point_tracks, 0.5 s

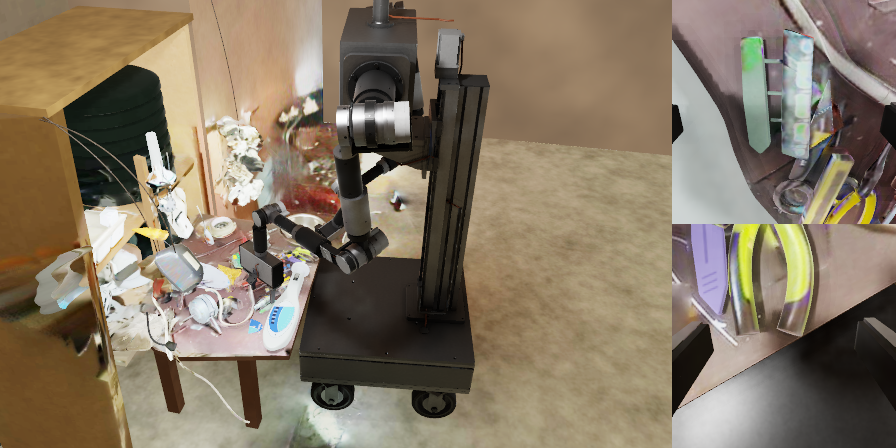R -60 85 2100, -39 53 75, 62 -45 64, 57. L -232 218 1905, -4 80 59, -74 -42 53, 82. Base. Camera 1319, 0 -83 -56
0: (331.9, 230.3, 2.010)
1: (311.6, 253.7, 2.075)
2: (325.8, 243.2, 2.125)
10: (261.3, 263.9, 1.833)
11: (252.1, 285.2, 1.931)
12: (273.7, 300.7, 1.878)
base: (0.000, 0.000, 0.000)

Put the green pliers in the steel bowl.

0: (334.8, 237.4, 2.007)
1: (312.7, 258.7, 2.074)
2: (327.0, 248.0, 2.123)
10: (261.4, 263.9, 1.833)
11: (252.2, 285.1, 1.932)
12: (273.8, 300.7, 1.878)
